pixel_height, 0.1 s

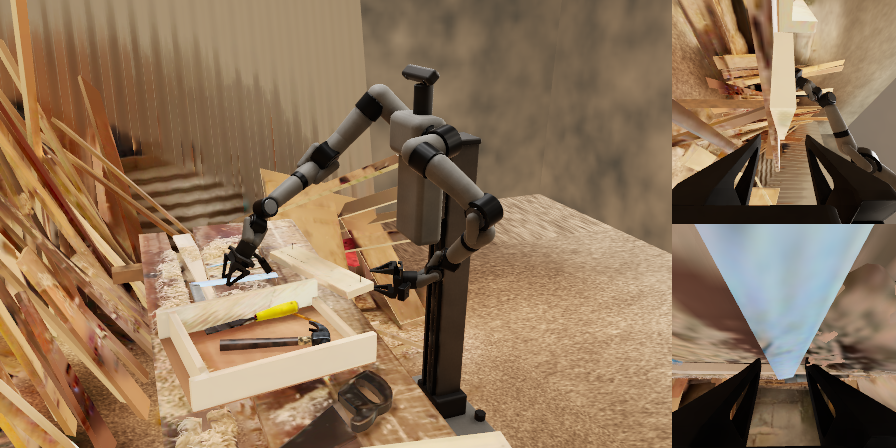R -336 836 1792, -53 82 -22, 40 1 -92, 52. L 116 838 1798, -100 0 5, 0 -100 0, 55. Camera 852, 0 34 94, 100 0 0

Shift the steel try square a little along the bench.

R227279020498499501501 L373279014500500500501
